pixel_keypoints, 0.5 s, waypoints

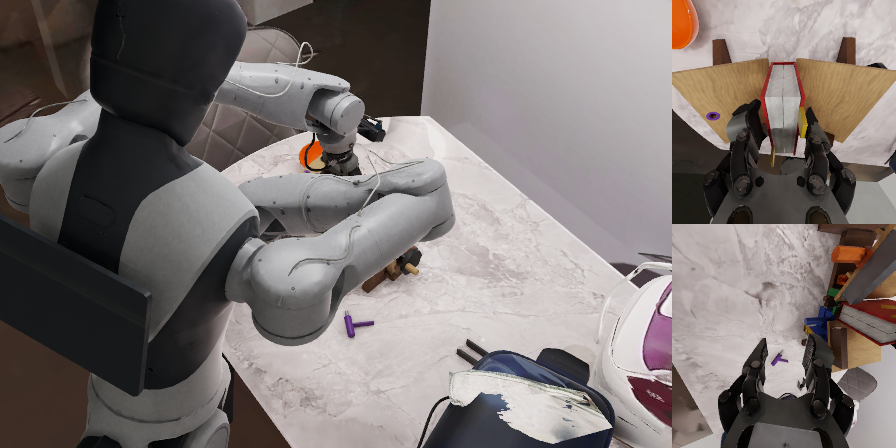R -99 59 1708, 17 35 92, 64 -75 17, 53. L 20 -73 1783, 10 61 79, 72 50 -48, 53. Camera 1398, 0 -69 -72

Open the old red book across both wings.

R438513500439565500464521500 L502368478521441478494414481
